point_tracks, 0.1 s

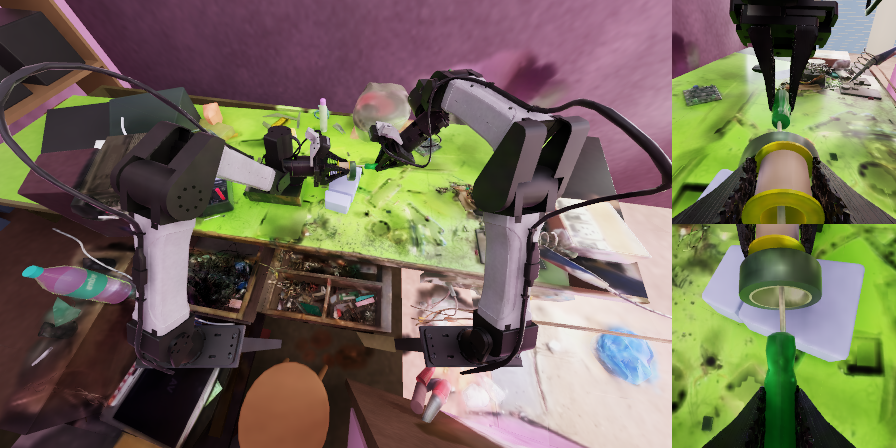R 125 -170 596, -61 45 65, -9 -86 51, 17. L 24 -163 585, 99 -2 14, 9 85 -52, 34. Camera 544, 3 -50 -86
0: (414.2, 135.8, 0.518)
1: (380.0, 170.4, 0.586)
2: (377.6, 161.3, 0.605)
10: (302.1, 166.5, 0.569)
11: (345.5, 174.1, 0.571)
12: (343.4, 160.7, 0.599)

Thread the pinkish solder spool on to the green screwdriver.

0: (414.2, 135.9, 0.518)
1: (379.4, 168.3, 0.591)
2: (378.0, 163.4, 0.601)
10: (302.3, 166.3, 0.569)
11: (345.2, 169.2, 0.580)
12: (344.3, 164.3, 0.590)
